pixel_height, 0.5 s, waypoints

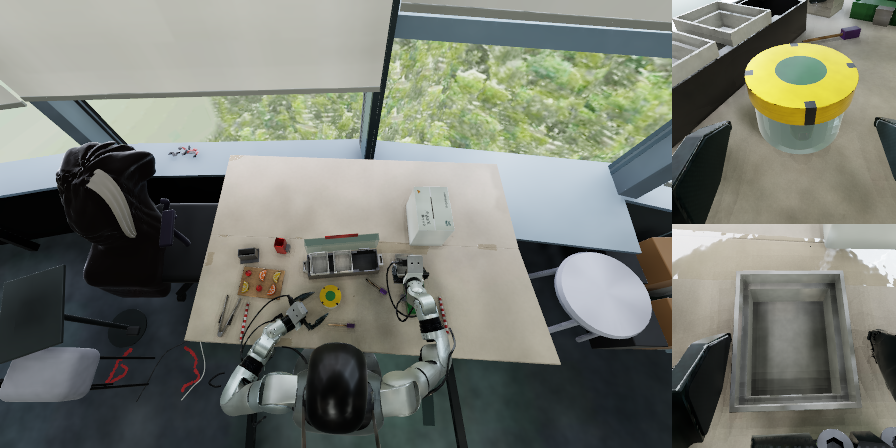R 242 1019 314, 0 66 75, 100 0 0, 81. L -68 1002 179, 80 25 55, 57 -1 -82, 81. Camera 1050, -1 90 43, 100 1 0

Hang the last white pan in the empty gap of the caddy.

R405266030500499500476 L319304048500500500501
